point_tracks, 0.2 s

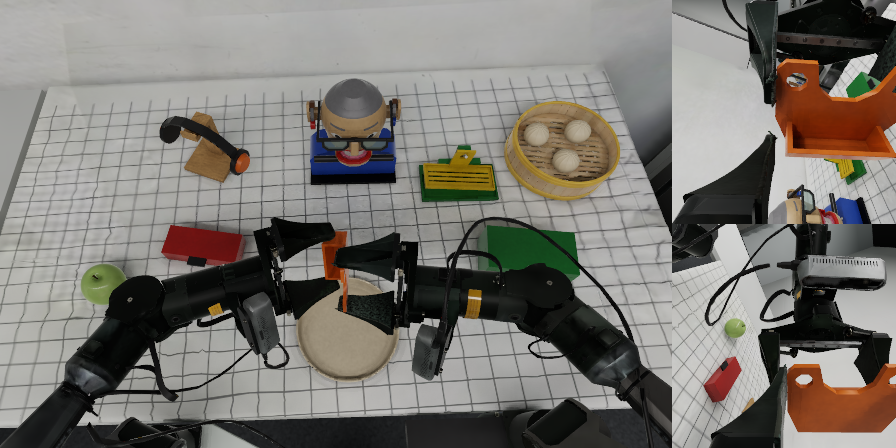R 14 71 534, -99 -8 14, -5 -69 -72, 88. L -11 46 565, 95 -25 18, 6 71 70, 94. Camera 857, -3 -44 -90
0: (449.7, 293.2, 0.517)
1: (348.7, 308.3, 0.573)
2: (345.6, 254.6, 0.495)
10: (233.2, 287.1, 0.543)
11: (330.0, 287.9, 0.605)
12: (323.7, 229.1, 0.525)

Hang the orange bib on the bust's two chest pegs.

0: (449.6, 293.2, 0.517)
1: (348.5, 306.9, 0.571)
2: (345.6, 256.4, 0.497)
10: (233.8, 285.7, 0.540)
11: (330.7, 285.4, 0.603)
12: (324.5, 227.1, 0.521)
